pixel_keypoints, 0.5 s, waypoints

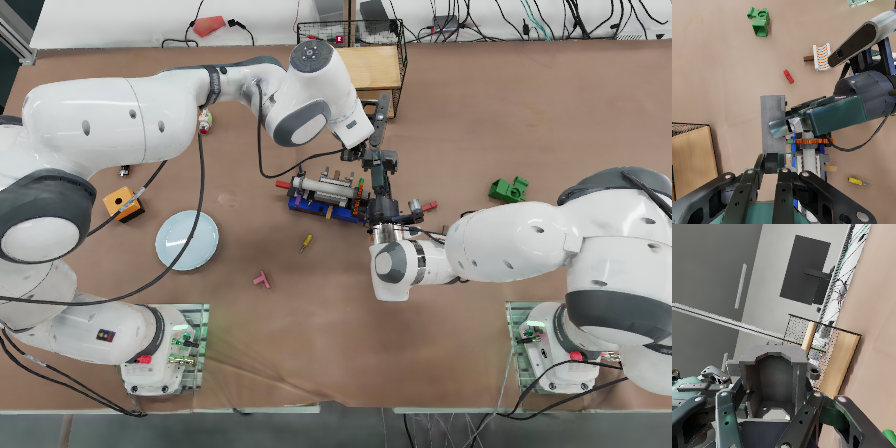R 110 -163 940, -5 -97 25, 30 23 93, 67. L 58 -184 908, 29 23 93, -22 96 -17, 16. Camera 1055, -2 -33 -94

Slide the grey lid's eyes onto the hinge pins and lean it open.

R546472500539392492547415507 L511354498522395500524384497
